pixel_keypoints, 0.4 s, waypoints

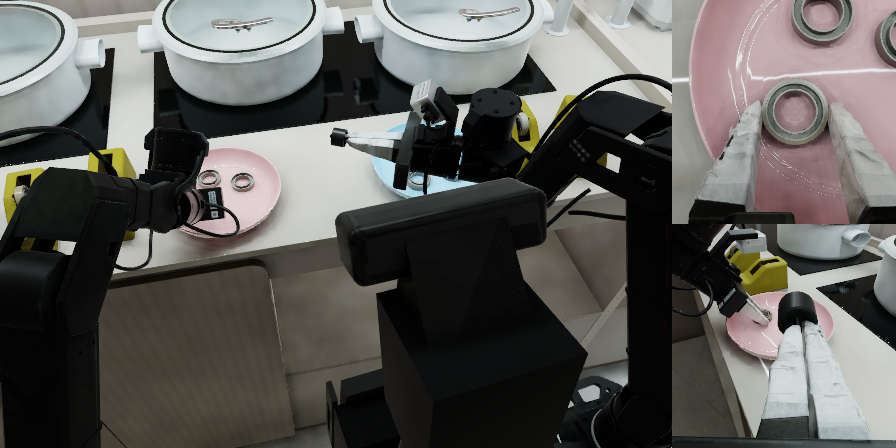R 25 -114 730, -97 -20 17, 26 -74 62, 4. L -223 -27 855, -8 -4 100, 99 -12 8, 40. Camera 658, 0 -64 -77

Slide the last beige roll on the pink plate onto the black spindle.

R605398498517382501520368497 L321424428363420433351426442
